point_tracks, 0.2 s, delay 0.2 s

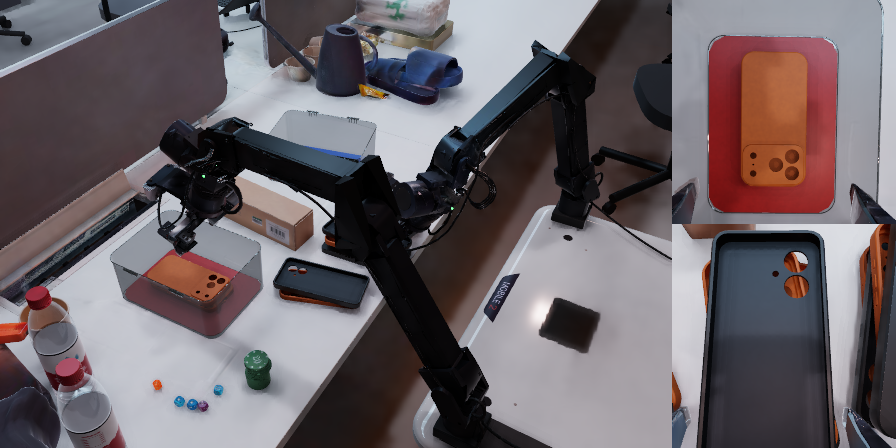R 100 26 1212, -47 42 78, 59 -51 63, 88. L -242 19 1092, -34 58 74, 47 -58 66, 87. Camera 853, 0 -77 -63
0: (424.2, 210.2, 1.119)
1: (372.6, 252.3, 1.178)
2: (402.6, 223.1, 1.246)
10: (209.4, 192.2, 1.003)
11: (214.8, 217.1, 1.128)
12: (176.7, 253.5, 1.057)

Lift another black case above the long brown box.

0: (423.6, 214.9, 1.124)
1: (372.8, 256.8, 1.184)
2: (401.9, 227.6, 1.251)
10: (228.8, 180.1, 0.997)
11: (243.4, 196.6, 1.127)
12: (207.5, 240.0, 1.072)
